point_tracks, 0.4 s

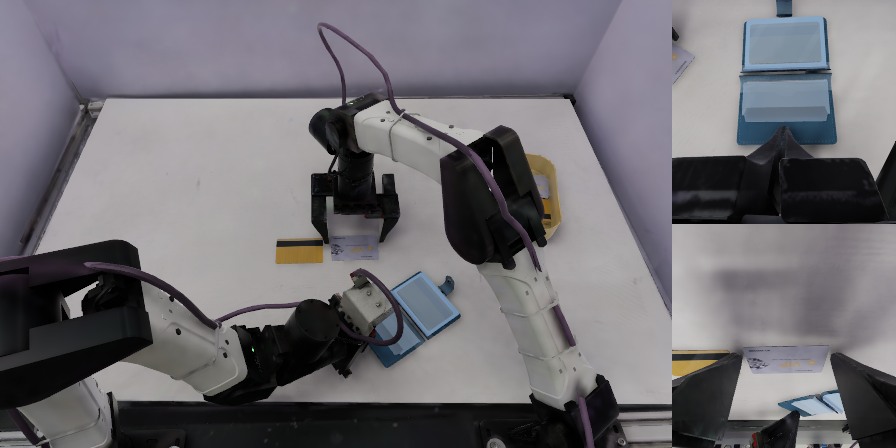R 33 18 844, 1 57 82, 100 -3 1, 91. L 54 173 721, 74 -14 66, 56 66 -50, 0. Camera 705, 0 -59 -80
0: (355.9, 193.1, 0.745)
1: (323.5, 234.8, 0.843)
2: (384.2, 233.1, 0.844)
10: (311.0, 359.9, 0.643)
11: (374.3, 339.2, 0.716)
12: (366.7, 329.3, 0.726)

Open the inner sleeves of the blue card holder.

0: (357.4, 175.5, 0.712)
1: (322.7, 221.5, 0.808)
2: (386.0, 219.1, 0.812)
10: (309.5, 361.5, 0.648)
11: (370.9, 342.6, 0.725)
12: (363.4, 332.7, 0.735)
